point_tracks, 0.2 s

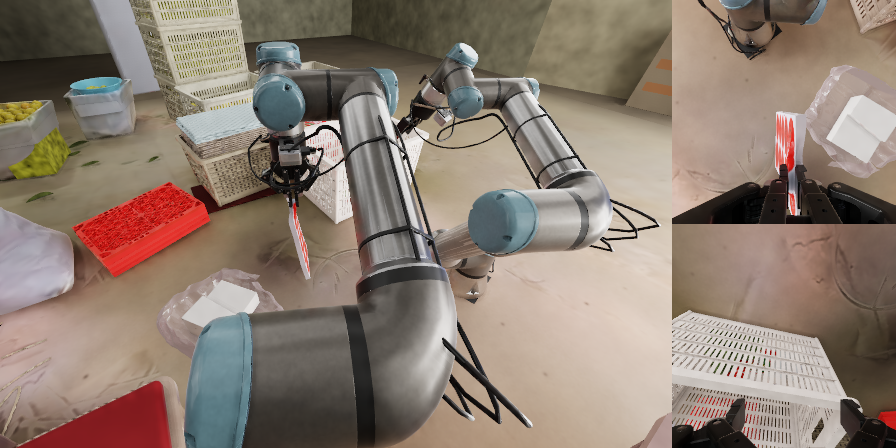R 217 -301 1026, -38 45 81, -65 48 -58, 87. L -101 -56 711, -1 77 64, -99 10 -13, 9. Camera 846, 1 -77 -64
0: (420.2, 110.3, 0.929)
1: (406.9, 131.9, 1.057)
2: (390.3, 141.7, 0.995)
10: (289.0, 154.4, 0.635)
11: (287.6, 201.1, 0.709)
12: (299.9, 200.0, 0.713)

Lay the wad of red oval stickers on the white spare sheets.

10: (255.7, 142.3, 0.567)
11: (260.2, 194.5, 0.645)
12: (269.5, 194.8, 0.644)
